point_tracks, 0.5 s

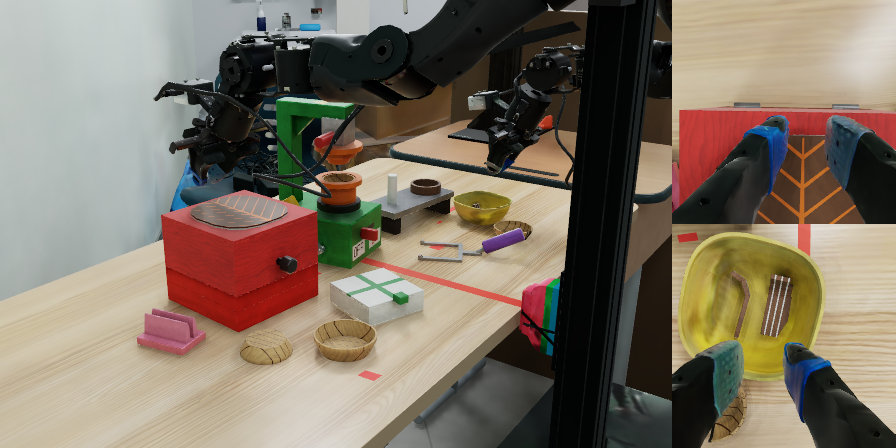R 282 -96 1349, -32 78 55, 62 -27 74, 18. L -181 -62 1067, -40 67 63, 67 -26 70, 19. Camera 470, -1 -94 -34
0: (526.6, 111.3, 1.283)
1: (490.7, 171.7, 1.335)
2: (500.7, 167.1, 1.363)
10: (233.2, 114.2, 0.991)
11: (217.1, 176.2, 1.080)
12: (195.3, 182.4, 1.053)

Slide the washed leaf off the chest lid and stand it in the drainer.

0: (526.6, 111.3, 1.283)
1: (490.7, 171.7, 1.335)
2: (500.6, 167.1, 1.363)
10: (232.0, 115.3, 0.993)
11: (216.9, 177.7, 1.082)
12: (194.5, 184.0, 1.055)
